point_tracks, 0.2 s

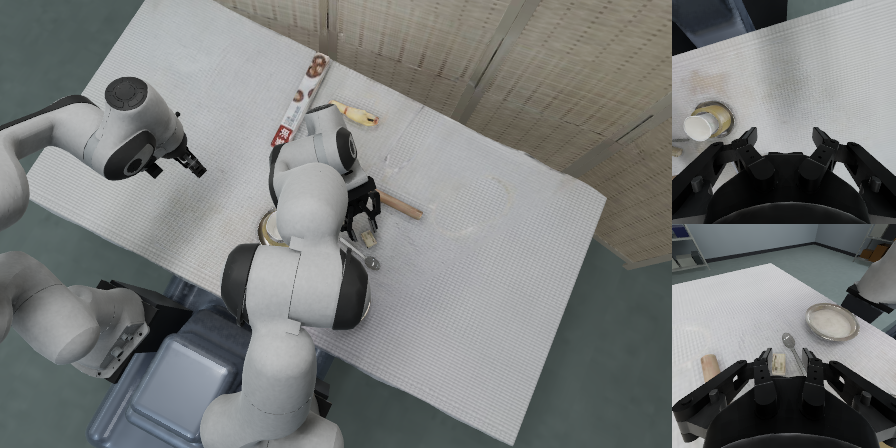R 68 17 1220, 31 82 48, -89 43 -15, 46. L -351 -148 1134, 0 22 98, -75 -64 15, 85. Camera 1271, 0 -23 -97
0: (348.5, 189.8, 1.162)
1: (374.5, 225.0, 1.224)
2: (351.3, 236.3, 1.215)
10: (168.4, 140.7, 1.017)
11: (170.0, 146.6, 1.141)
12: (201.9, 174.6, 1.126)

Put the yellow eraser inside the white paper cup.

0: (349.0, 184.9, 1.173)
1: (377.1, 219.9, 1.229)
2: (354.0, 231.6, 1.221)
10: (160.8, 137.6, 1.014)
11: (163.4, 144.7, 1.139)
12: (194.8, 172.8, 1.122)
